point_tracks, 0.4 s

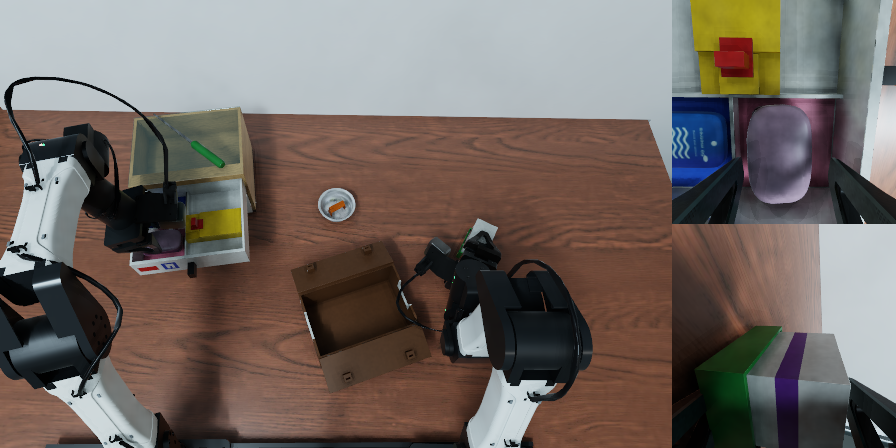R 285 50 911, 36 -61 71, 19 -69 -69, 75. L -330 23 816, 25 44 86, 14 87 -48, 54. Camera 879, -1 -46 -89
0: (466.7, 290.4, 0.827)
1: (466.9, 263.4, 0.944)
2: (485.9, 232.7, 0.878)
10: (110.4, 205.5, 0.713)
11: (154.4, 254.7, 0.799)
12: (156.4, 219.0, 0.834)

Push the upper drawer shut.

0: (462.8, 299.9, 0.813)
1: (463.4, 270.5, 0.930)
2: (483.0, 240.2, 0.863)
10: (93.1, 206.0, 0.656)
11: (148.2, 250.1, 0.752)
12: (144.3, 211.0, 0.779)
